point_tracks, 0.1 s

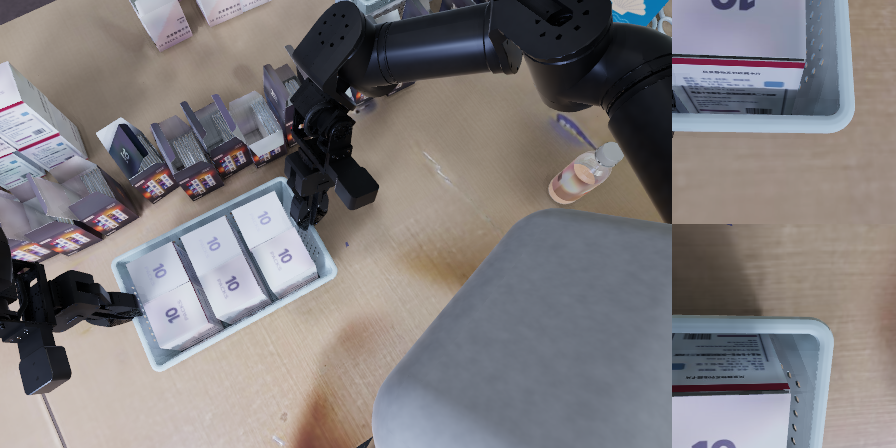R -52 1 829, -13 63 76, -83 34 -43, 3. L -342 152 780, 34 29 89, -83 53 15, 3. Camera 882, 0 -30 -95
0: (313.5, 177.7, 0.738)
1: (312.6, 222.3, 0.834)
2: (301.6, 226.7, 0.824)
10: (76.3, 303.5, 0.673)
11: (130.8, 316.5, 0.782)
12: (141.2, 309.7, 0.778)

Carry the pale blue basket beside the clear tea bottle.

0: (312.3, 170.5, 0.715)
1: (310.4, 217.3, 0.811)
2: (300.7, 221.2, 0.802)
10: (66.5, 301.6, 0.650)
11: (124.6, 314.4, 0.759)
12: (133.9, 308.3, 0.756)
